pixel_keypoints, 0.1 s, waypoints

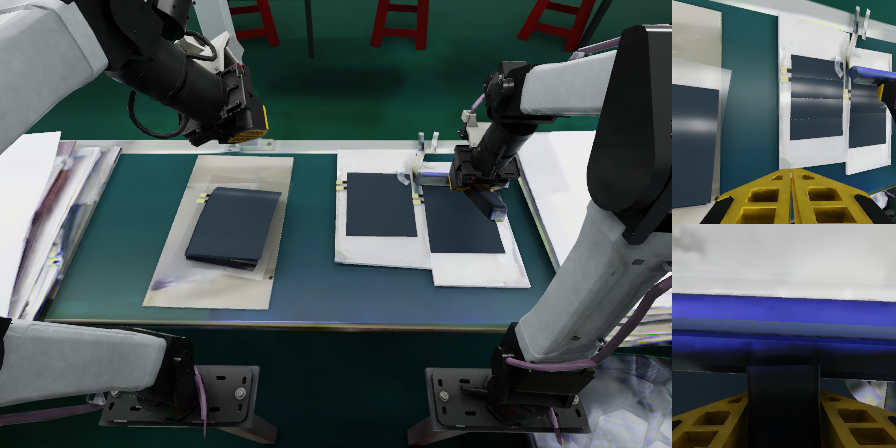R 256 -73 672, -3 40 92, 100 0 3, 29. L -109 -131 479, 45 15 88, 88 -28 -40, 0. Camera 553, -1 -58 -82

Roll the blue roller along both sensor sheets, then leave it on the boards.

R664368456630430462640431461 L350296501427355501416363501
